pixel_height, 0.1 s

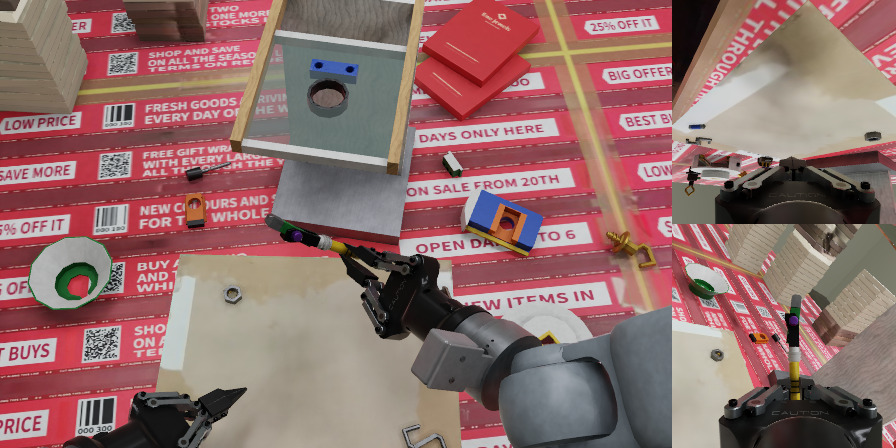R 12 702 384, -57 40 72, 43 -61 67, 11. L -104 779 252, 67 48 57, -65 2 76, 0. Camera 840, 0 86 51, 100 0 0

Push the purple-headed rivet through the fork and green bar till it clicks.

R359218156519504516489 L240393061500500500500
